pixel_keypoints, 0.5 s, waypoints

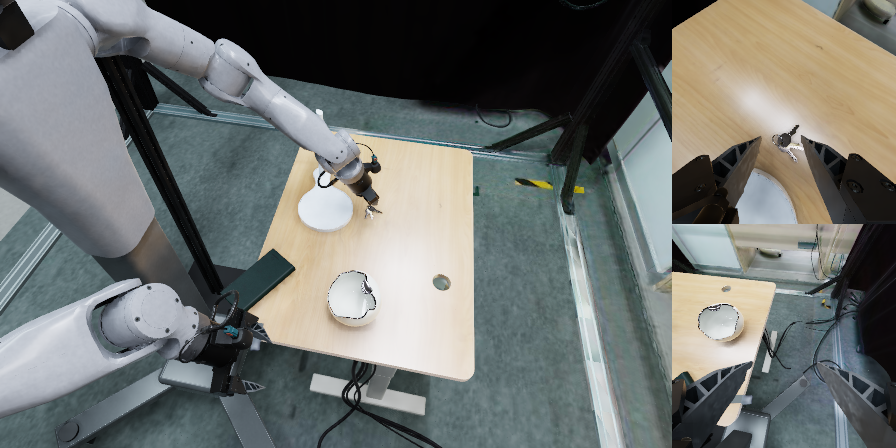R -132 252 717, 59 50 63, -5 80 -59, 78. L 101 -74 1185, 40 40 83, 47 69 -55, 50. Camera 953, 0 -60 -80

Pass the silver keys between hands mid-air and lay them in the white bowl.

L520448526538485528529465522
